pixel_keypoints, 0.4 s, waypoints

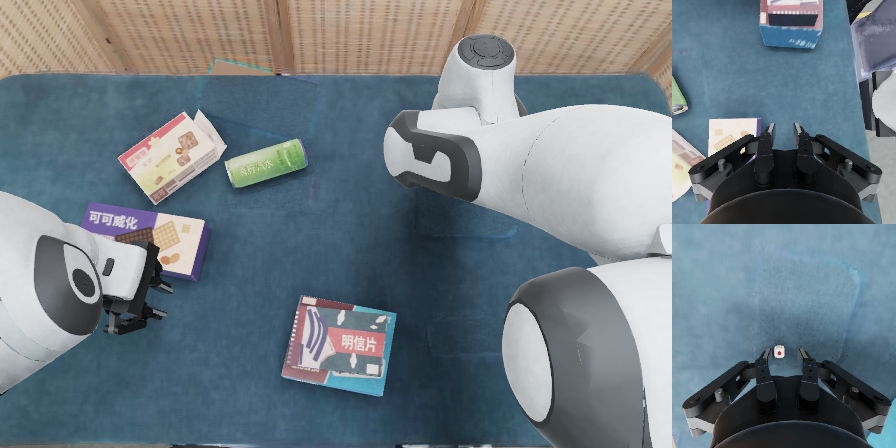R 189 -95 913, 2 36 93, 10 93 -36, 42. L -275 118 765, 26 38 89, -15 93 -35, 30. Camera 861, 0 -35 -94

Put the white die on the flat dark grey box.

R611373520596404516601440521 L272581499318639499328587501
